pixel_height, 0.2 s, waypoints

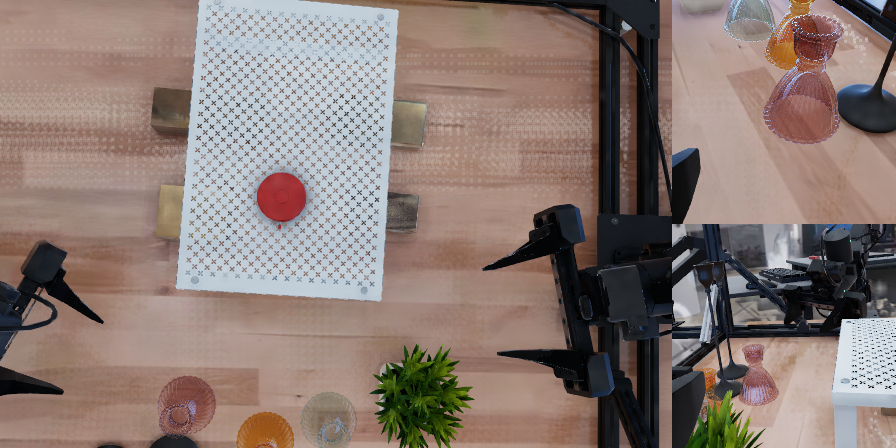R 220 651 -40, -99 -2 -13, -13 9 99, 80. L -223 750 -90, 80 40 -45, -46 -7 -88, 80. Camera 846, 8 99 7, 100 -8 0

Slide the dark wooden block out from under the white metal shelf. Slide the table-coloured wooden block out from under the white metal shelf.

R498305191501501496500 L076346095501498502500
